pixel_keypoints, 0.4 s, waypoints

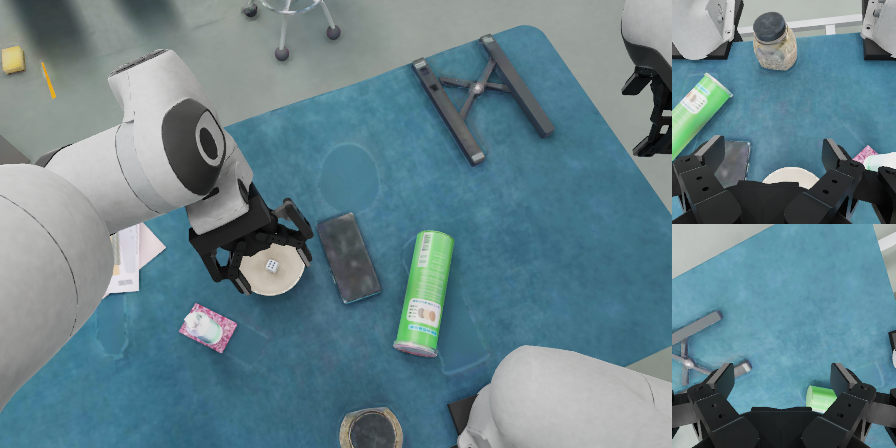R 388 -134 670, 0 36 93, -5 93 -36, 85. L -83 71 728, 37 73 58, -90 43 3, 85. Camera 891, 0 -36 -93

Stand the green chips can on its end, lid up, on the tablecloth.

R855254500792293501805400499 L538521485507588531577585522
